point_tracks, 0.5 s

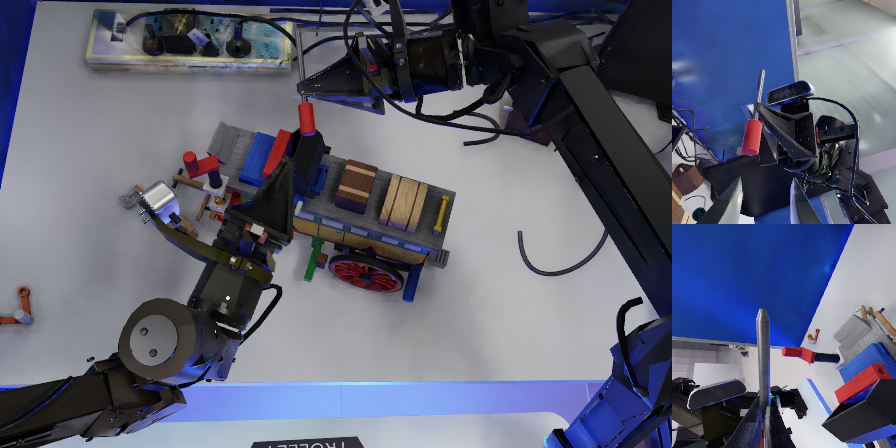R -24 -132 638, -96 13 24, 25 7 97, 5. L -49 -45 605, 38 -90 23, 21 -16 -97, 30. Camera 856, 6 -38 -92
0: (434.2, 64.9, 0.610)
1: (307.2, 84.9, 0.626)
2: (314.6, 92.0, 0.651)
10: (228.3, 294.8, 0.578)
11: (286.0, 168.0, 0.581)
12: (278.9, 180.7, 0.629)

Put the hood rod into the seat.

0: (434.4, 69.3, 0.600)
1: (304.7, 89.2, 0.610)
2: (309.3, 95.8, 0.629)
10: (228.5, 293.6, 0.576)
11: (285.5, 166.1, 0.579)
12: (278.6, 178.9, 0.628)
